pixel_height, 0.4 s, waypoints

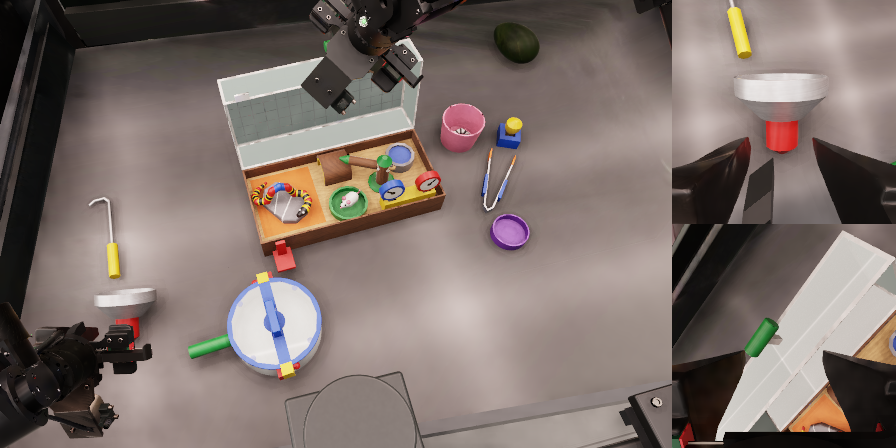R 25 479 537, -17 79 58, 74 49 -46, 61. L -300 650 191, 6 81 58, 100 -9 1, 48. Camera 713, 0 88 48, 100 0 0

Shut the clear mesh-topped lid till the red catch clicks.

R344040241503503507501 L112332063499500500501
